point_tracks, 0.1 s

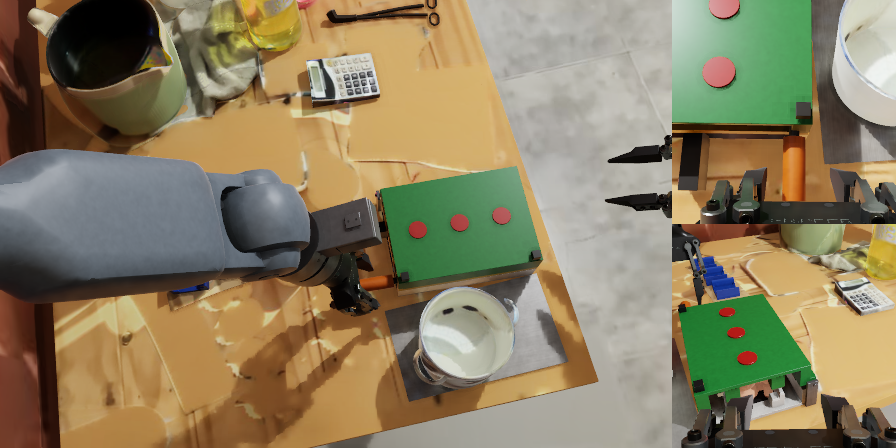R 343 -53 781, -79 5 61, 20 -92 33, 51. L 48 84 846, 40 28 87, 16 92 -37, 49. Camera 868, -7 -35 -93
0: (730.5, 170.9, 0.708)
1: (614.5, 207.3, 0.769)
2: (617.6, 154.9, 0.793)
10: (335.8, 267.1, 0.742)
11: (376.9, 312.1, 0.834)
12: (367.8, 262.6, 0.859)

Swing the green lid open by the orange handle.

0: (730.5, 170.9, 0.708)
1: (614.5, 207.3, 0.769)
2: (617.7, 154.7, 0.793)
10: (335.5, 266.0, 0.742)
11: (373.5, 296.1, 0.842)
12: (369.7, 275.5, 0.852)
